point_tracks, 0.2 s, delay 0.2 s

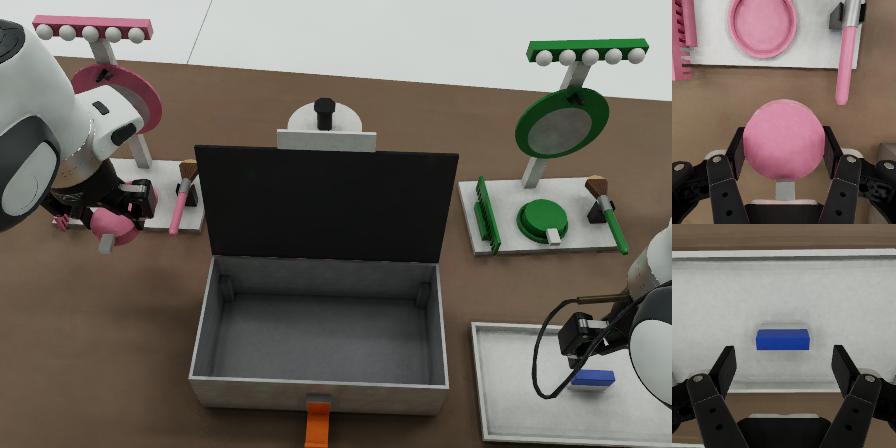R 330 171 705, -2 59 81, 100 5 -1, 78. L -300 -3 781, -2 43 90, 100 3 1, 64. Camera 733, 1 -59 -81
0: (649.7, 318.1, 0.608)
1: (564.6, 360.7, 0.705)
2: (644.7, 365.1, 0.704)
10: (82.5, 177.5, 0.673)
11: (146.9, 222.8, 0.781)
12: (84.8, 221.3, 0.781)

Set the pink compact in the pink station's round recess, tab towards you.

0: (650.4, 323.4, 0.610)
1: (566.7, 365.7, 0.707)
2: (646.5, 369.3, 0.705)
10: (83.6, 149.7, 0.722)
11: (130.9, 195.3, 0.830)
12: (100.9, 194.0, 0.830)
